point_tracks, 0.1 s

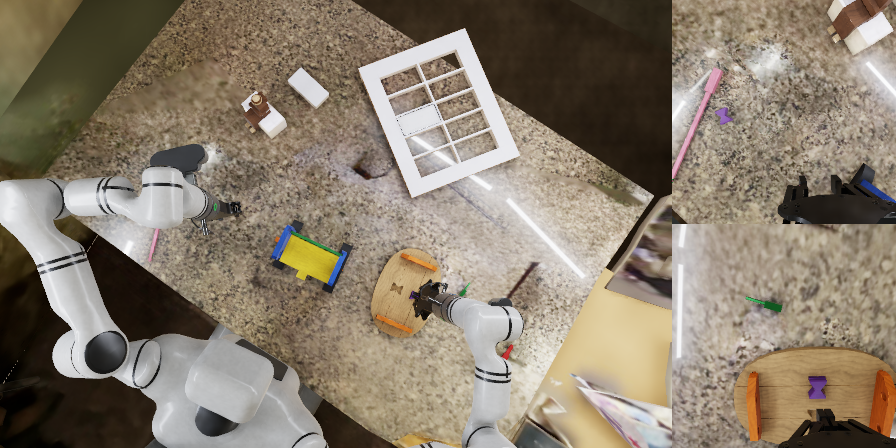R 189 169 1089, -24 0 97, -39 92 -10, 3. L -238 -21 1023, 6 8 99, 98 -21 -4, 32. Camera 1163, 1 -11 -99
0: (440.3, 304.7, 0.973)
1: (418.6, 291.6, 1.090)
2: (414.9, 300.9, 1.088)
10: (209.8, 207.9, 0.903)
11: (239.2, 211.9, 1.022)
12: (216.1, 216.9, 1.024)

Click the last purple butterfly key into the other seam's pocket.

0: (440.2, 304.7, 0.974)
1: (418.5, 291.7, 1.092)
2: (414.8, 301.0, 1.090)
10: (197.1, 202.9, 0.922)
11: (226.6, 206.7, 1.041)
12: (203.9, 213.6, 1.041)
